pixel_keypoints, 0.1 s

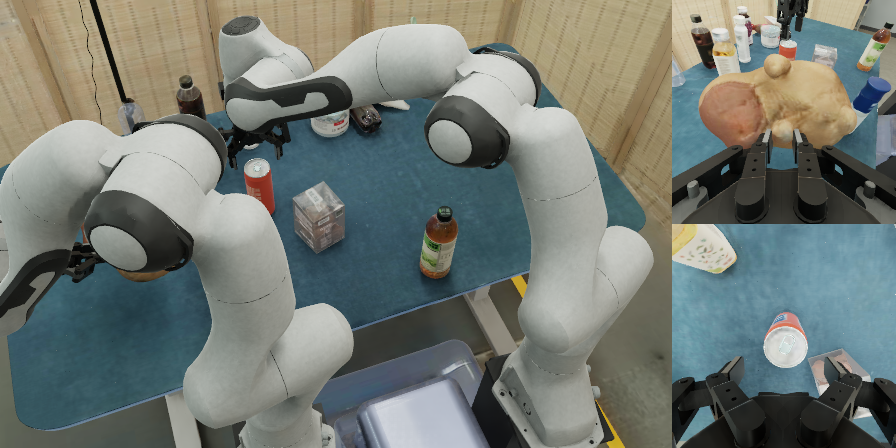R -166 -133 1483, 0 65 76, 95 -25 21, 85. L -443 53 1306, 59 -8 81, 73 49 -48, 22. Camera 1277, 0 -61 -80

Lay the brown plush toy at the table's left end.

R416340502396412504447392504 L196575524259563525253555517
